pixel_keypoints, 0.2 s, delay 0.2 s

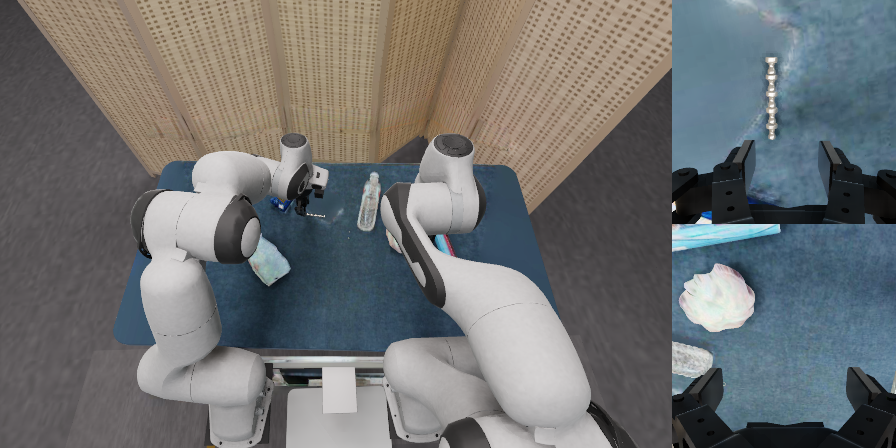R 212 13 911, 1 47 88, 6 88 -47, 85. L -110 -60 1224, 1 50 86, -15 86 -50, 44. Camera 1121, 0 -49 -87

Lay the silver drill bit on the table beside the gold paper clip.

L468444516469485516472462515
